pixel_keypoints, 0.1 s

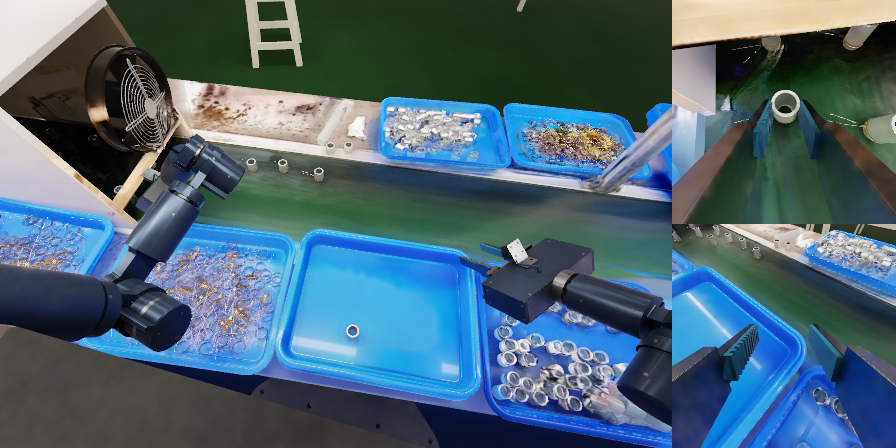R 272 59 619, -41 -21 89, 85 -45 29, 48. L -451 -71 818, -61 21 76, 35 -79 50, 24. Base. Head 14 57. Camera 675, 1 -53 -85

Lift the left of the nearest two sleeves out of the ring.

R699578500628557501651534499 L334436497328450495320466499 B500500500 E499500
